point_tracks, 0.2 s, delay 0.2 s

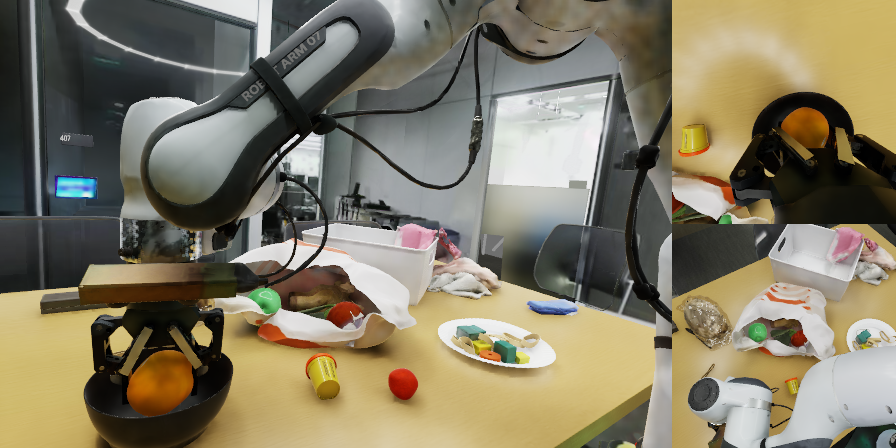R -214 207 442, -6 99 11, -94 -2 -35, 71. Camera 338, 7 -99 -13
0: (163.0, 297.4, 0.429)
1: (201.4, 386.9, 0.458)
2: (120.0, 397.4, 0.426)

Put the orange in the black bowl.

0: (164.0, 312.7, 0.431)
1: (185.6, 401.5, 0.456)
2: (140.4, 407.8, 0.439)
